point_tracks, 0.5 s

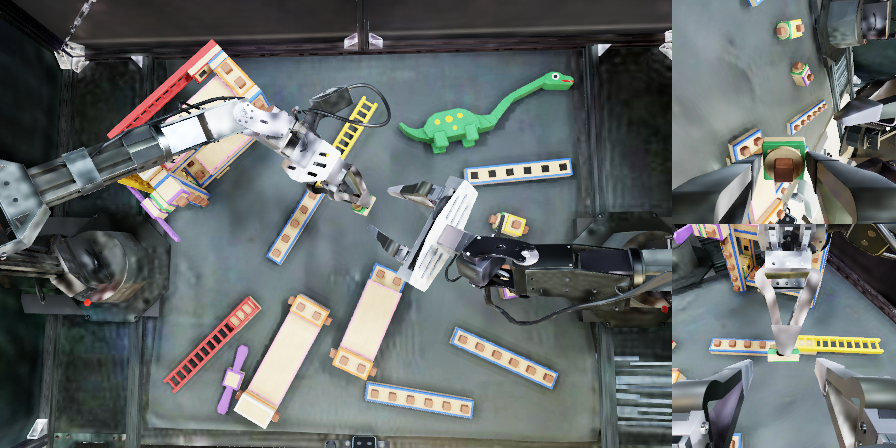R 72 -17 655, -64 -31 70, 49 -87 6, 52. L 34 -38 686, 74 44 50, 46 22 -86, 30. Camera 862, -6 -10 -99
0: (454.7, 240.3, 0.570)
1: (374.1, 234.1, 0.653)
2: (398.3, 190.4, 0.657)
10: (295.9, 157.6, 0.626)
11: (366.8, 201.7, 0.665)
12: (350.2, 196.1, 0.708)

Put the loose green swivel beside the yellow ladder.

0: (499.9, 241.1, 0.531)
1: (406.0, 235.4, 0.609)
2: (435.8, 194.1, 0.626)
10: (306.9, 161.4, 0.635)
11: (362.6, 207.4, 0.698)
12: (357.0, 201.9, 0.714)
